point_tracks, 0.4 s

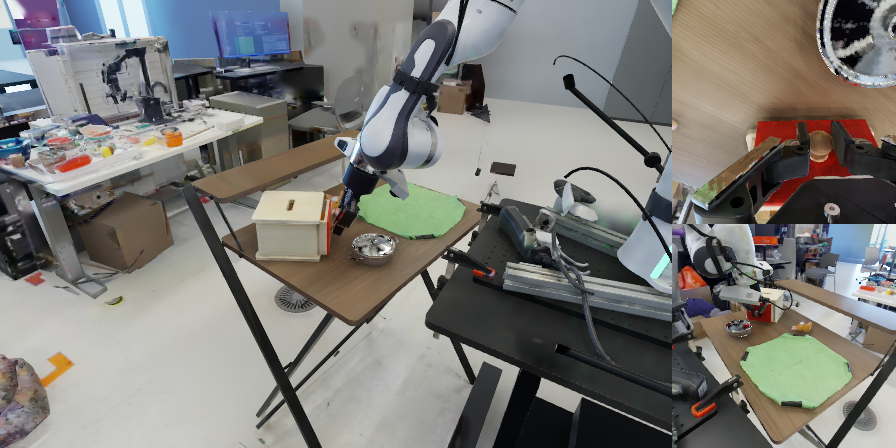R 5 6 949, -36 80 48, -6 50 -87, 24. Camera 529, 0 -87 -50
0: (357.8, 184.1, 0.891)
1: (338.7, 221.9, 0.968)
2: (337.8, 231.2, 0.930)

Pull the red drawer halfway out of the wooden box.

0: (374.7, 184.1, 0.889)
1: (355.1, 224.9, 0.956)
2: (355.0, 229.1, 0.938)
